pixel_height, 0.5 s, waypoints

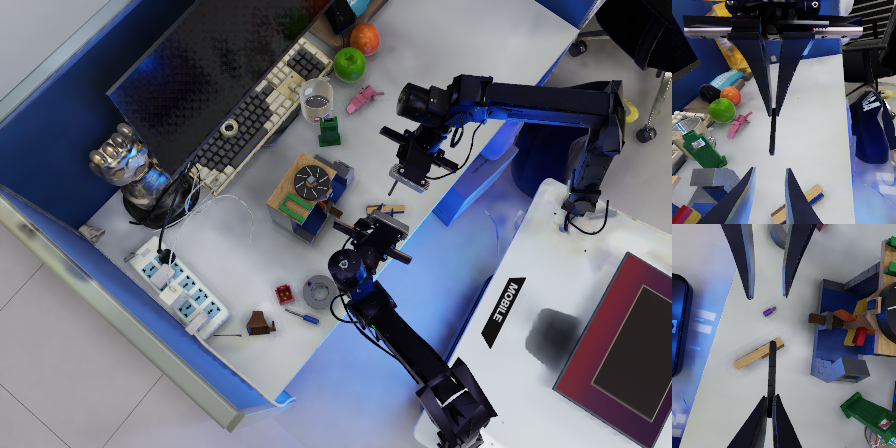R 134 1143 430, -39 86 -34, -88 -23 41, 4. L 98 1145 349, 36 20 91, 88 24 -40, 20. Camera 1332, 0 96 27, 100 0 0

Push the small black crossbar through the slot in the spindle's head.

R403175196501496499496 L385211187500500500499
